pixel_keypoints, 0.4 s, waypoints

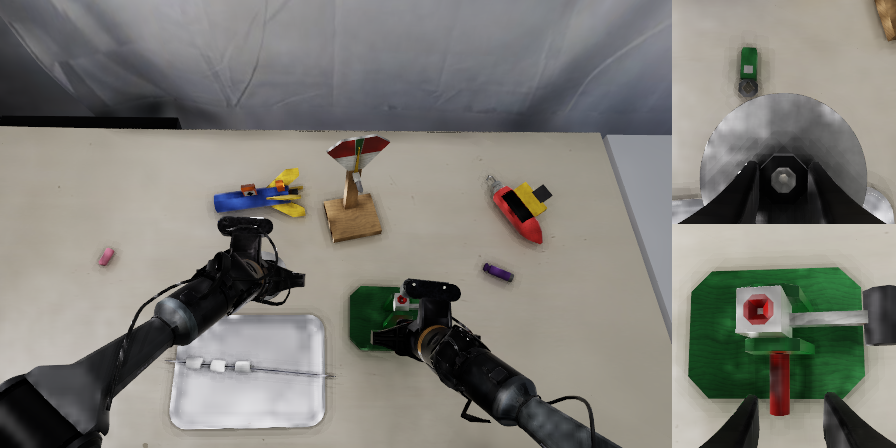R 128 177 844, -10 6 99, 99 7 10, 33. L -128 85 857, 2 7 100, 100 5 -3, 24. Camera 926, 4 -48 -88

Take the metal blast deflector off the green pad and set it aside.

R581683521553670520582672515 L326571573340570563329576556
